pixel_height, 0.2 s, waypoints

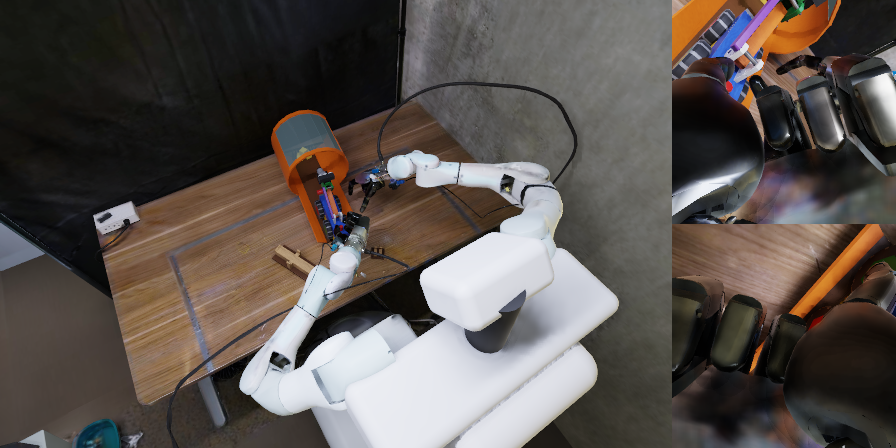R 87 1158 861, -39 84 -38, 33 -26 -91, 89, tips 23 -108 247, 24 -217 246, 32 -137 143, 51 -142 133, 63 -143 118. L 17 1102 726, -58 37 73, 77 -4 64, 17, tips -40 152 233, -40 177 232, -17 148 143, 1 156 132, 19 160 122. Camera 1249, 0 83 55, 100 0 0

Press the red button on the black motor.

R363203090500500499503t500500500i500500500m500500500 L341222160489476489501l500500500
